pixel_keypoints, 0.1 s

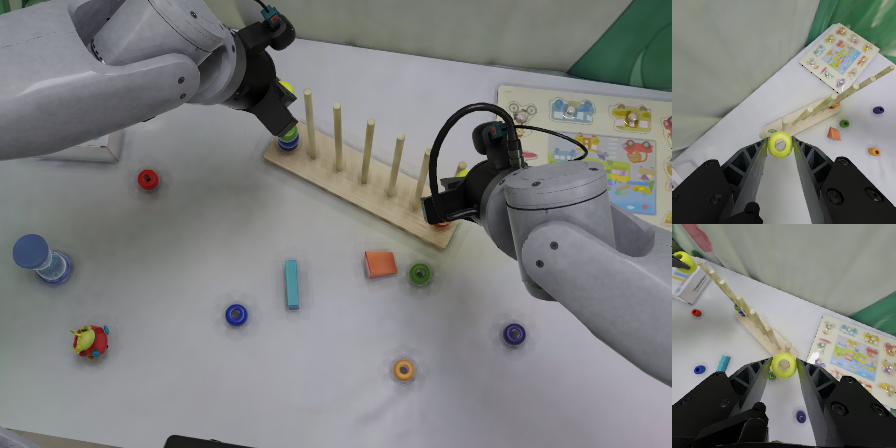R 141 -47 894, -13 -21 97, 97 -25 7, 27. L -64 -143 925, 35 0 94, 61 76 -22, 27. Camera 1092, 0 -28 -96

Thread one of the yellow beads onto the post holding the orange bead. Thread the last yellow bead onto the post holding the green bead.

R666445498622419499639412496 L388260498445300501435280494
